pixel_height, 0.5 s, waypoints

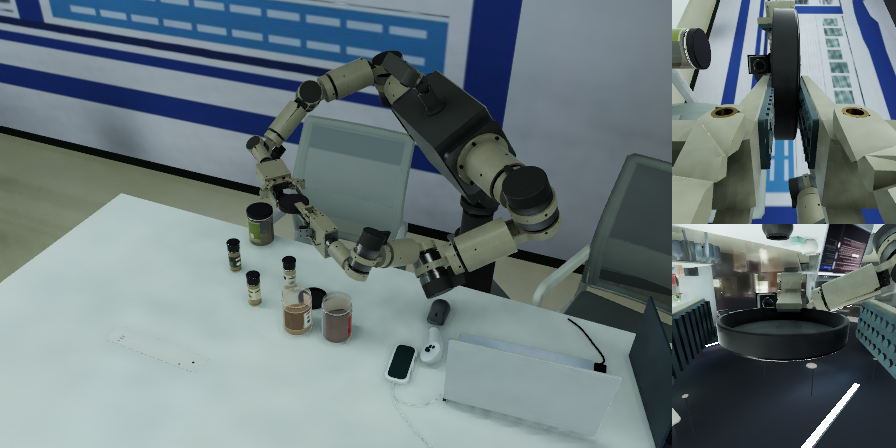R -128 988 1555, 41 11 -91, 91 -1 41, 74. L -97 977 1498, -47 0 88, 0 -100 0, 12. Camera 1276, 0 56 83, 100 0 0

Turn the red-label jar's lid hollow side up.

R291199291510507478501 L300210299489500521488
